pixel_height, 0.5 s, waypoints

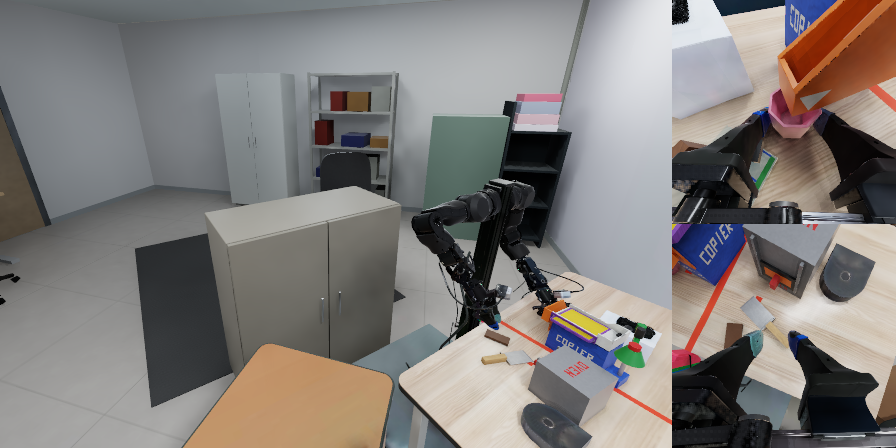R 521 693 819, 55 76 -36, -55 0 -83, 30. L 870 822 961, 12 41 -90, -99 0 -13, 50. Camera 843, 0 39 92, 100 0 0

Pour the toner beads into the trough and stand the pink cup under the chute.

R497324150 L564326020500502499516
